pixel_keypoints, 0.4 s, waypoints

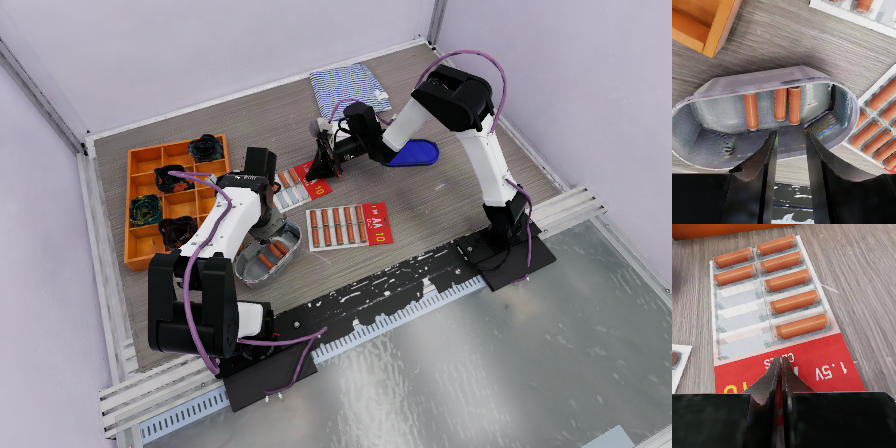R -72 -128 1069, -93 37 7, -26 -76 60, 0. L -150 24 907, -16 20 97, 70 -67 25, 23. Camera 873, 0 -51 -86

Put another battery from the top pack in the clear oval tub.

R519413512479444517477437518 L429471479437474482424489487
